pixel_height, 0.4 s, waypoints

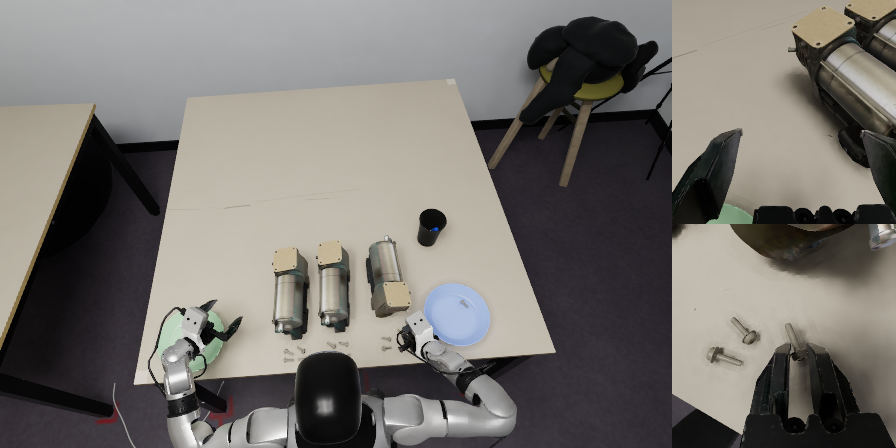R 173 1139 330, -35 75 56, 86 2 51, 10. L -301 1006 355, 49 35 80, 86 -2 -51, 81. Camera 1174, -2 85 52, 100 2 0

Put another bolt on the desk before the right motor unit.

R403338024500499499490 L227311168500501500501
